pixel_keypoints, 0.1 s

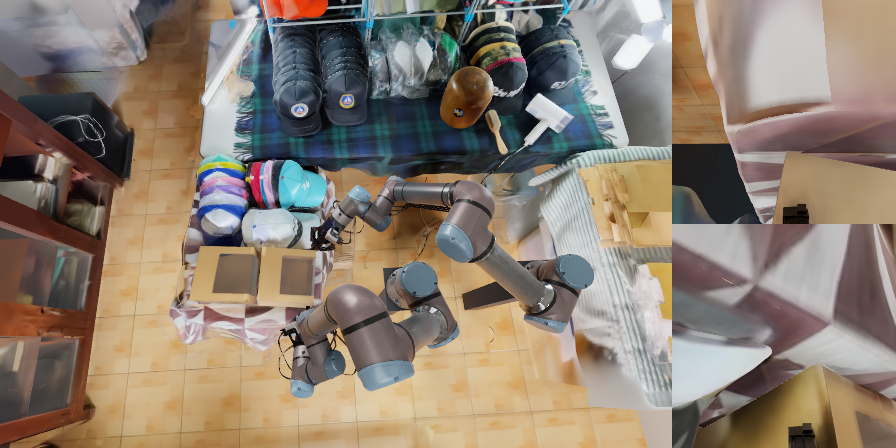R -96 108 1447, -63 72 31, 68 70 -23, 0. L -107 318 1378, 0 -67 75, -100 1 1, 0. Camera 1456, 0 -31 -95

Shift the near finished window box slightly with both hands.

R496508498475538498479543498 L471668500470625500476625500
